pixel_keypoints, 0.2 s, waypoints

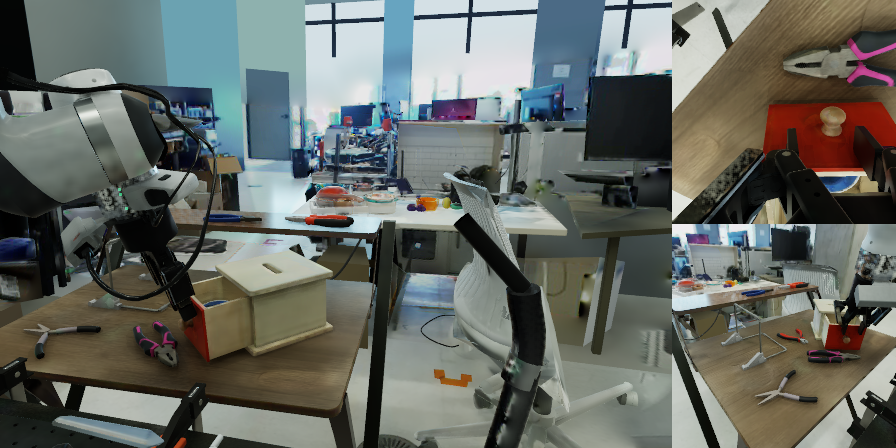R -233 128 681, 25 90 37, -57 -18 81, 46. Camera 373, 0 -97 -25

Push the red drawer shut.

R336530536376635547362615538
